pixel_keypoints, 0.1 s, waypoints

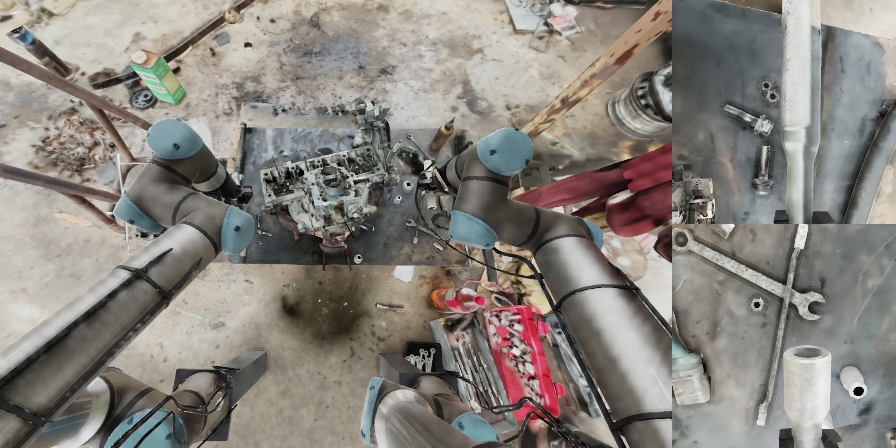R 269 -99 706, -2 6 100, -100 -4 -1, 16. L -284 -51 720, -2 31 95, -98 18 -7, 15. Camera 792, 2 -31 -95

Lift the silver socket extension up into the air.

R597423408584440424575441424 L384417456398452463405449463
